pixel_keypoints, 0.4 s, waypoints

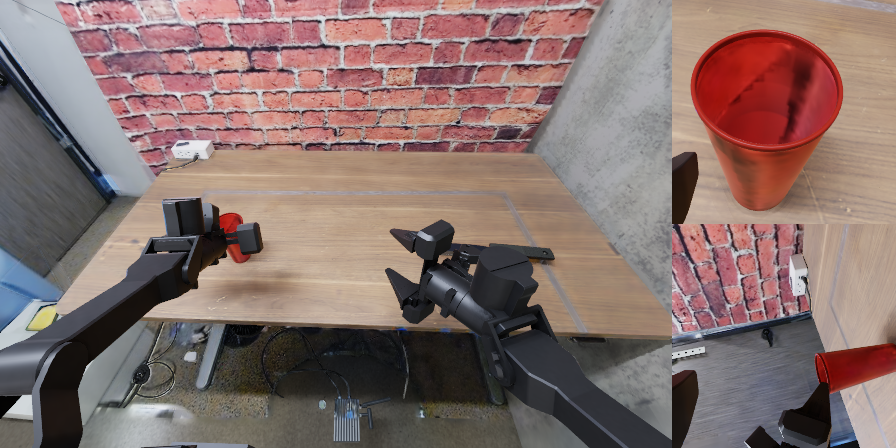R 103 54 507, -60 -42 68, 1 84 54, 86. L -247 27 643, -1 -19 98, 99 -13 -2, 86. Camera 637, -1 -69 -73

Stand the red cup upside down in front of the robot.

R615603500560508501554577500 L365539500412517505363522496
